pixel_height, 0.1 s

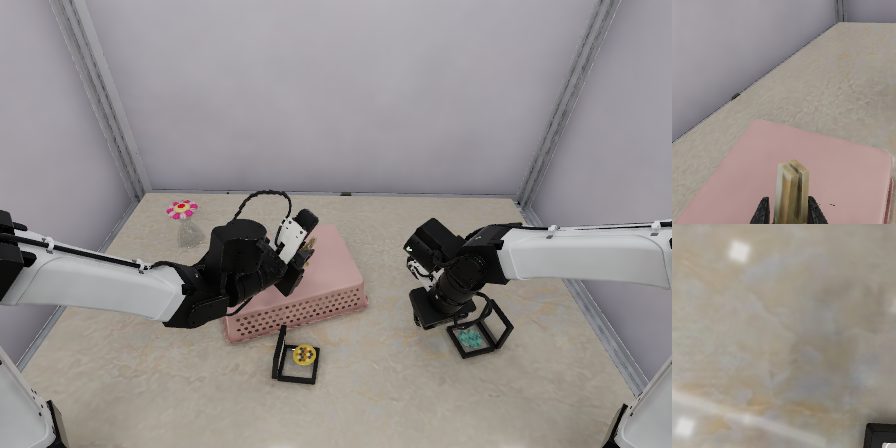R 188 589 435, -9 95 29, 95 -1 33, 41. L -50 484 509, 55 30 78, 73 28 -63, 21. Camera 650, 1 64 77, 100 -2 0

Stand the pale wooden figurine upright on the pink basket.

R428318061500500500501 L294239169508479472482
